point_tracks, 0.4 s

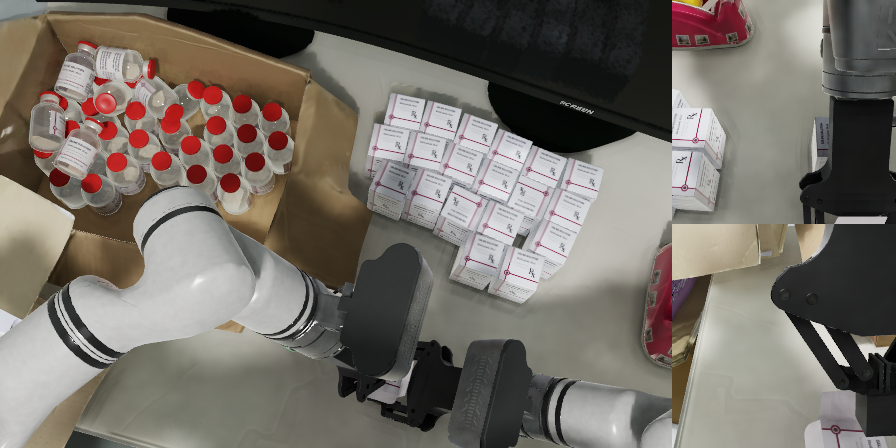R 57 166 824, -69 0 73, 29 -91 28, 43. L 52 140 753, 45 39 80, -29 92 -28, 0. Camera 882, 0 -30 -96
0: (480.7, 395.3, 0.737)
1: (380.8, 406.5, 0.816)
2: (396.8, 349.6, 0.833)
10: (333.5, 332.8, 0.657)
11: (386.4, 375.9, 0.751)
12: (391.9, 356.2, 0.756)

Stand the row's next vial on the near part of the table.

0: (482.5, 383.9, 0.737)
1: (383.0, 394.6, 0.816)
2: (397.8, 341.7, 0.833)
10: (292.7, 307.4, 0.618)
11: (355.6, 363.4, 0.709)
12: (361.2, 309.4, 0.724)
